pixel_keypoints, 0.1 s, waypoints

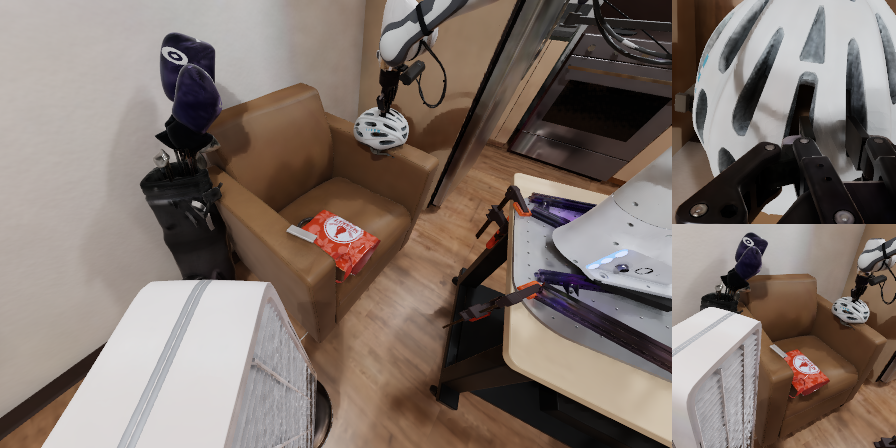R 203 -458 917, 6 56 82, -56 70 -44, 27. Camera 534, 0 -65 -76

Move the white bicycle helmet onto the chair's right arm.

R552287503549333497547337510
